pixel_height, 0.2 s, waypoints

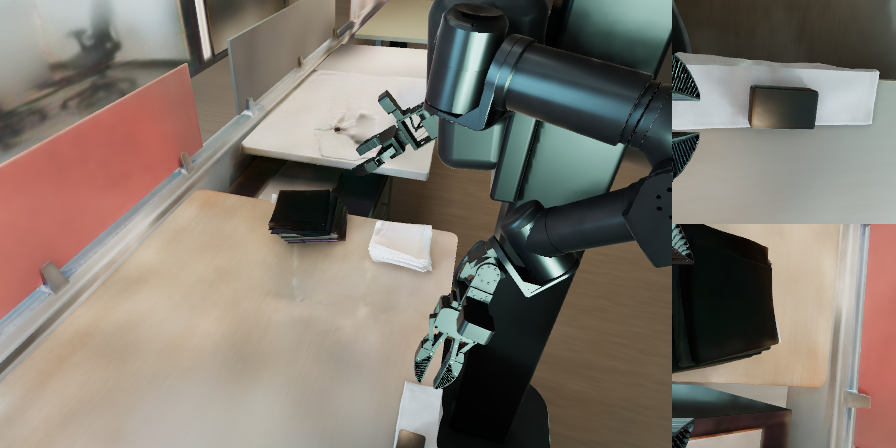R 49 634 1159, -81 58 11, 12 -2 99, 105. L 174 731 523, -32 91 -26, -93 -25 28, 24. Camera 849, 0 59 81, 100 0 0

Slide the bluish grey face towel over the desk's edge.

L456374138504500511501
